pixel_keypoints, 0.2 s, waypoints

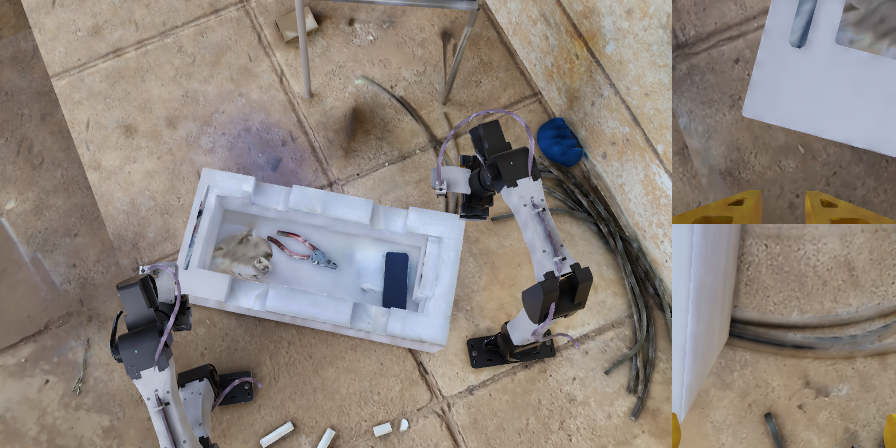R 279 -71 1364, -21 16 96, 3 -99 17, 80. L -330 159 1267, -2 -18 98, 100 -6 1, 16. Camera 1511, -1 -27 -96

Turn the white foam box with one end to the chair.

R632434500605488497607419500 L330659510352629509339629510
